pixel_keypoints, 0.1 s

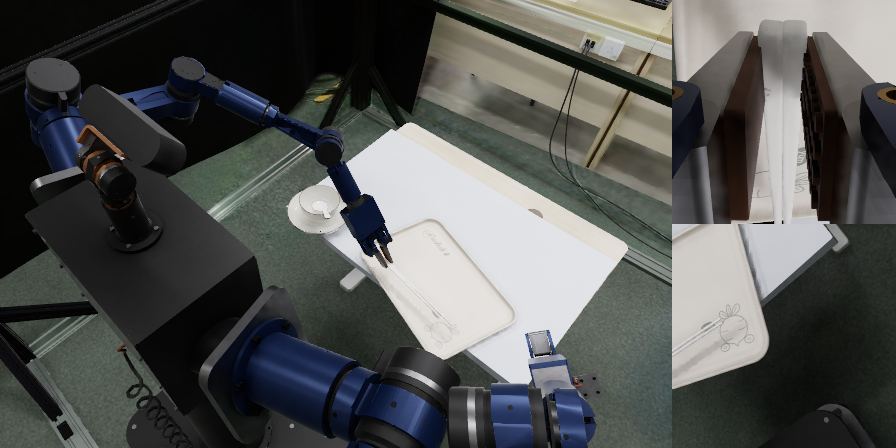R 301 222 697, 34 17 92, 16 96 -24, 75. L 127 93 1268, 44 78 43, 77 -58 26, 10. Camera 1104, 0 -64 -77

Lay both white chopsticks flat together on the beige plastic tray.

R716751500702682500720786500 L534502499557554496551561498
